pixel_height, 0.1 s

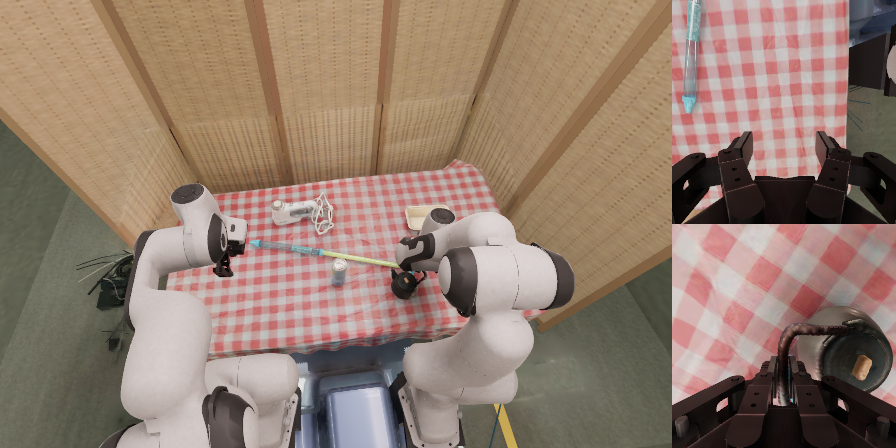R 300 1135 562, 0 100 -1, -77 0 -64, 10. L -314 899 460, 2 100 0, 2 0 -100, 56. Camera 1212, 0 83 55, 100 1 0

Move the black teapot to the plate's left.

R421263116500500500491 L228262311499502502501
